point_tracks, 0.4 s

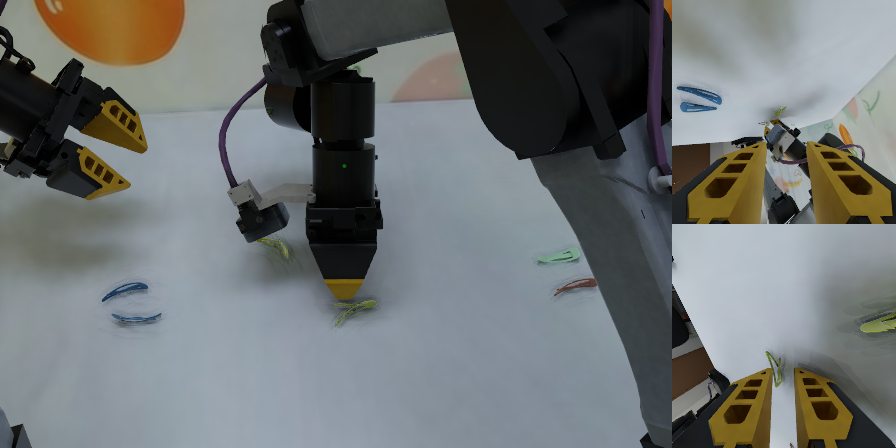R 7 56 625, 0 96 27, 1 -27 96, 17. L -200 -58 622, 73 45 52, 24 -87 43, 35. Camera 530, 0 -65 -76
0: (343.5, 158.6, 0.592)
1: (342.8, 290.2, 0.607)
2: (342.8, 276.3, 0.642)
10: (0.0, 93.2, 0.560)
11: (135.8, 139.7, 0.634)
12: (114.4, 187.6, 0.611)

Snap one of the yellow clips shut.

0: (323.6, 119.7, 0.569)
1: (314.6, 255.2, 0.600)
2: (333.0, 227.5, 0.648)
10: (0.1, 93.3, 0.560)
11: (136.2, 139.3, 0.634)
12: (114.3, 188.1, 0.610)
